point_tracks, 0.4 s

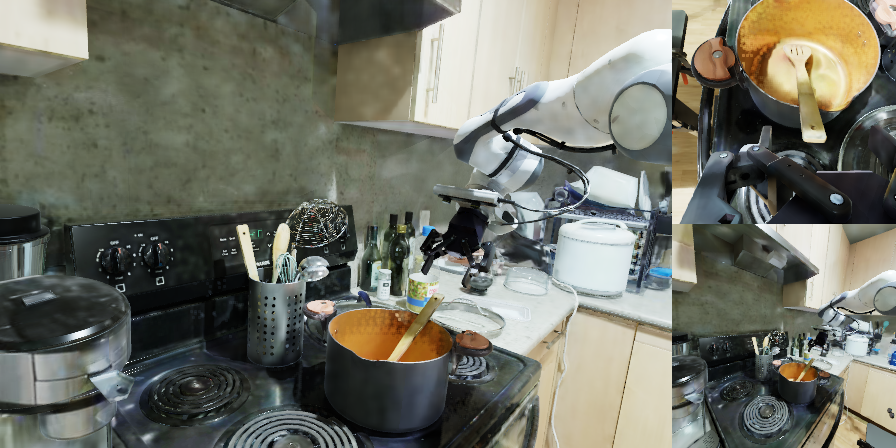R 220 115 827, -50 81 -31, -72 -19 66, 87. Camera 440, 6 -98 -17
0: (465.6, 232.2, 0.865)
1: (467.0, 287.3, 0.791)
2: (420.1, 272.7, 0.863)

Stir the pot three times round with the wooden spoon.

0: (474.5, 207.3, 0.880)
1: (477.8, 259.1, 0.807)
2: (431.0, 248.4, 0.879)
